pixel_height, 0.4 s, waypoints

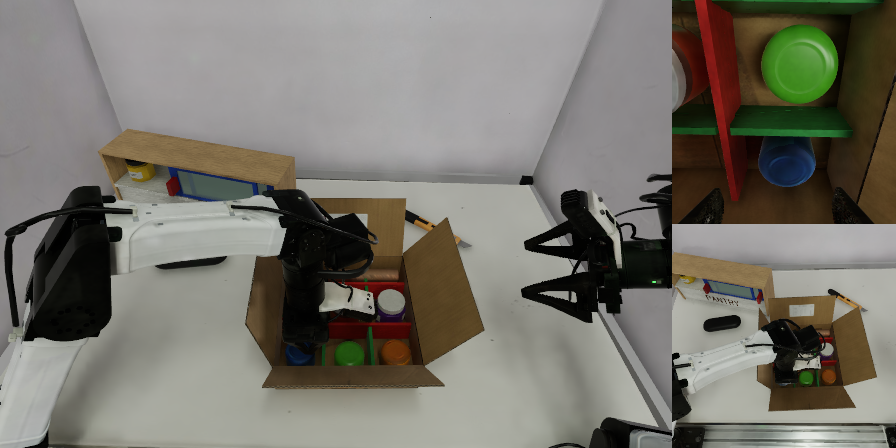R 269 404 367, -85 42 32, -35 0 -93, 85. L -33 588 388, 3 100 1, 3 1 -100, 67. Camera 678, 1 67 74, 100 -2 0

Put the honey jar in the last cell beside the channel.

R534267275499500500501 L318274167518484469501
